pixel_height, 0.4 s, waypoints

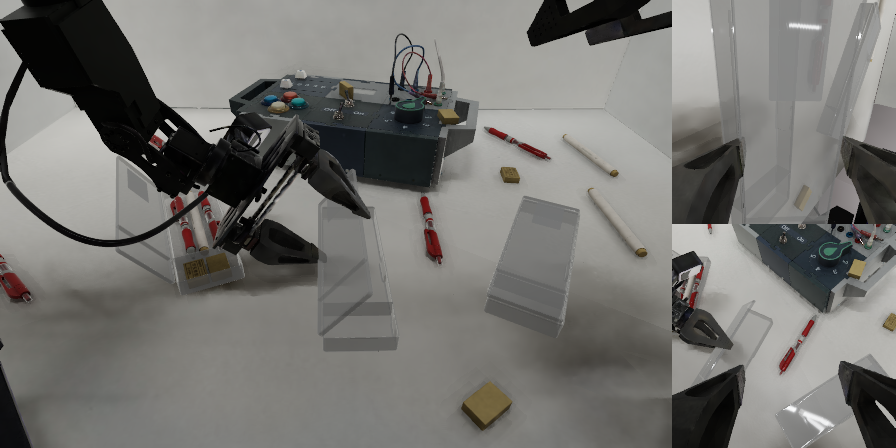R 174 57 316, -41 69 59, 86 9 49, 68. L -4 253 333, 79 61 5, 61 -79 2, 66. Camera 312, 0 59 81, 100 0 0

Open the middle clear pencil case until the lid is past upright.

R577027255500500500500 L328229061500499493493
